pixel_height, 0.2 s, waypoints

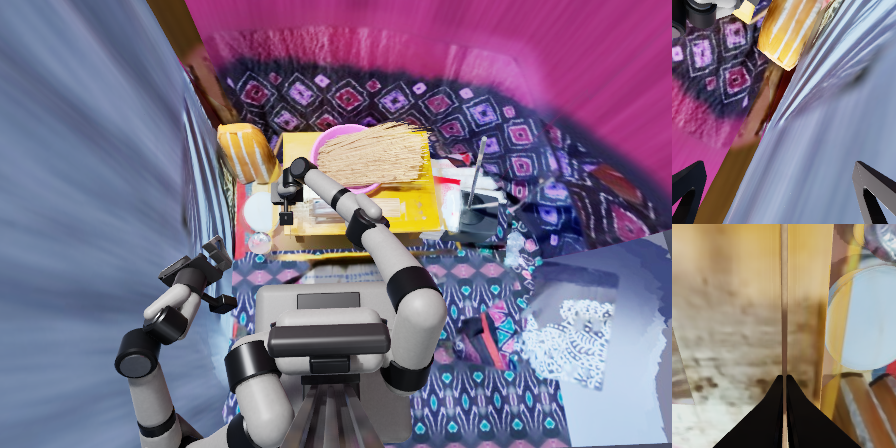R -138 1182 459, 2 100 1, -100 2 -2, 2. L -276 790 195, -6 62 78, -83 41 -38, 89. Camera 1196, 1 95 31, 100 -1 0

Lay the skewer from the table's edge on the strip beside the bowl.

R289203014499499501499
